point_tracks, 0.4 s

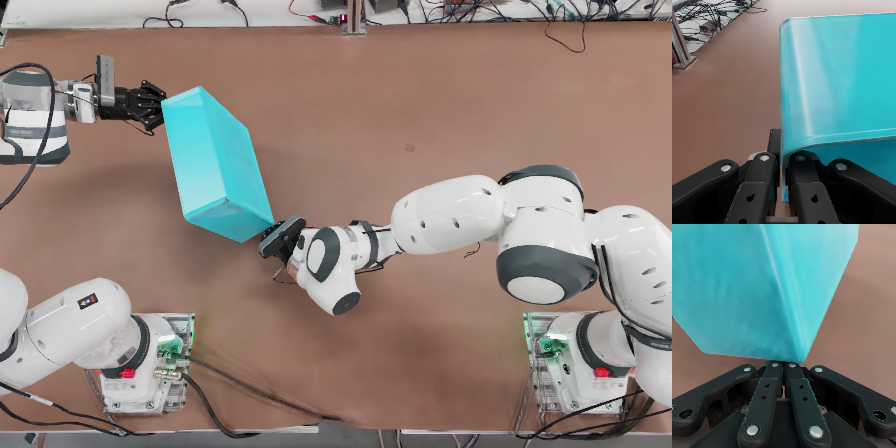R -180 5 1060, -58 -45 68, 74 -64 20, 1. L -379 -283 984, 91 -5 41, 20 92 -33, 5. Camera 1036, -2 -33 -94
0: (290.6, 248.5, 0.979)
1: (264.6, 228.4, 1.058)
2: (270.6, 223.4, 1.062)
10: (125.1, 104.2, 0.934)
11: (180.9, 112.1, 0.980)
12: (180.2, 103.7, 0.988)

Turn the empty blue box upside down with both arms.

0: (291.8, 243.2, 0.962)
1: (265.8, 222.2, 1.041)
2: (271.9, 217.4, 1.045)
10: (126.5, 109.8, 0.961)
11: (180.3, 111.4, 0.990)
12: (179.6, 104.4, 0.996)
